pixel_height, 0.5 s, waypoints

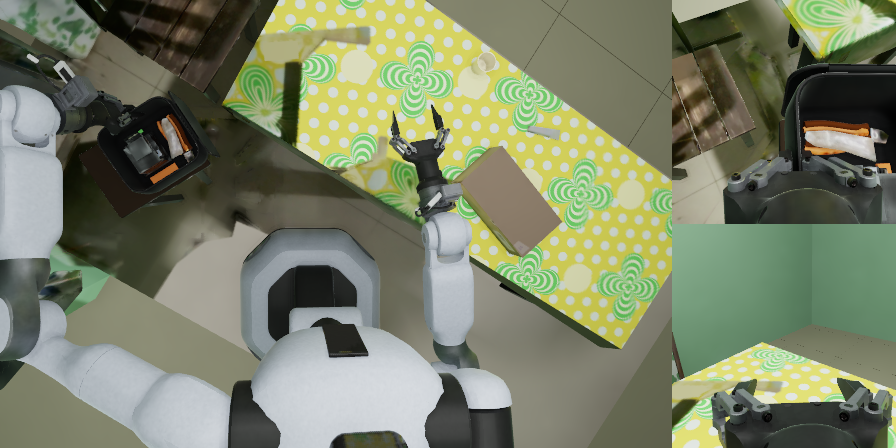R 285 993 169, -17 27 95, 98 2 17, 90. L -334 1093 166, 39 91 16, 53 -8 -84, 7. Camera 1156, 11 99 -9, 99 -11 0

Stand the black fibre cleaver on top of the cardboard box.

R406104170487476507500 L138107122500501501493
